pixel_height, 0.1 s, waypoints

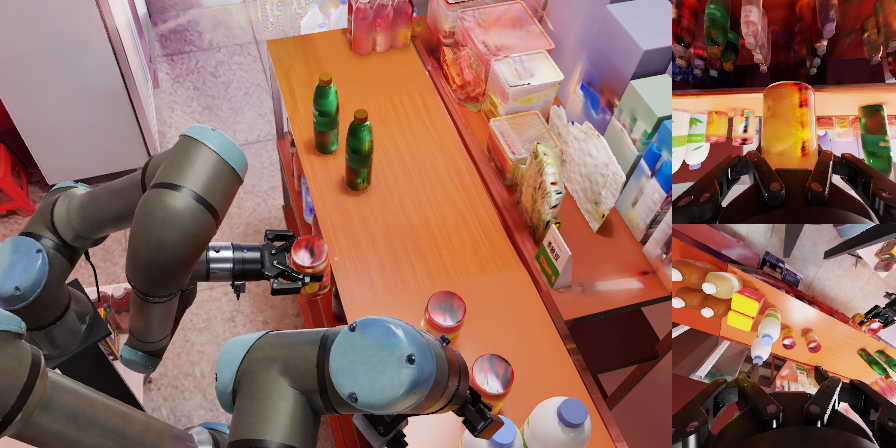R 148 734 302, 37 87 31, -62 -2 78, 88. L -38 1063 692, 96 22 17, -17 0 99, 72. Camera 1539, 0 80 59, 100 0 0

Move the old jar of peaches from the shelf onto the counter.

L324247516500501500460
